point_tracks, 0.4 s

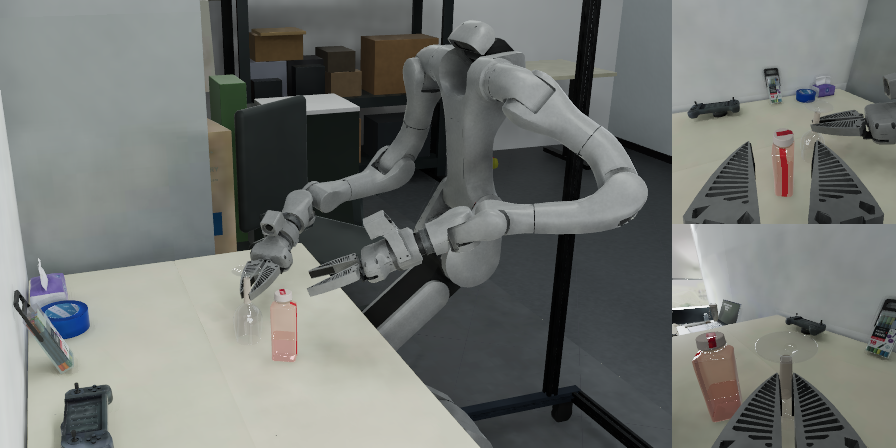R -204 159 1830, -33 60 -72, -94 -12 33, 15. L -46 125 1720, -93 35 13, 0 -34 94, 83. Camera 898, 0 -94 -34
0: (268.5, 259.7, 1.917)
1: (254.9, 293.8, 1.824)
2: (241.3, 291.5, 1.836)
10: (366.1, 262.6, 1.705)
11: (315.5, 272.1, 1.768)
12: (314.2, 291.3, 1.672)

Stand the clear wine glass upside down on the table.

0: (269.1, 259.8, 1.916)
1: (254.4, 293.7, 1.825)
2: (242.9, 291.8, 1.834)
10: (366.1, 262.6, 1.705)
11: (315.4, 272.2, 1.768)
12: (314.2, 291.3, 1.672)
